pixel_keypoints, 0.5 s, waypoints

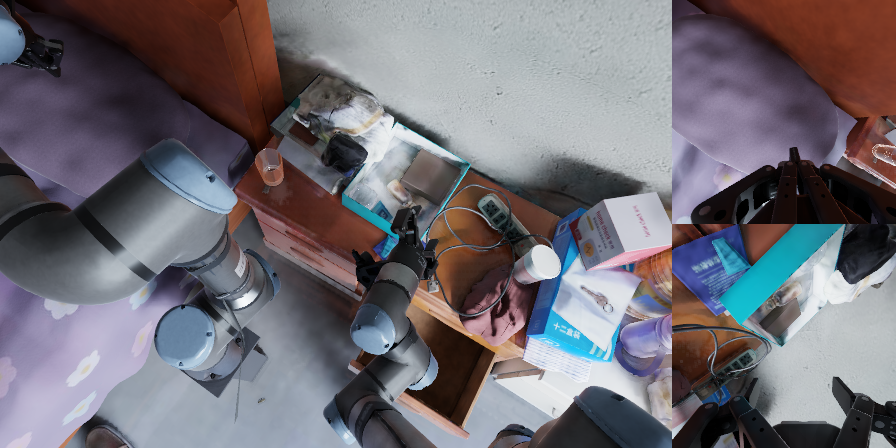R 193 -1 948, 43 -60 67, -47 -79 -40, 88. L -563 -309 885, 1 15 99, 100 -6 0, 0. Camera 1072, 0 -37 -93

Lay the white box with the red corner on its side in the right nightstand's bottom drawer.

R667564497705541465673483505 L177220500225270500218271500
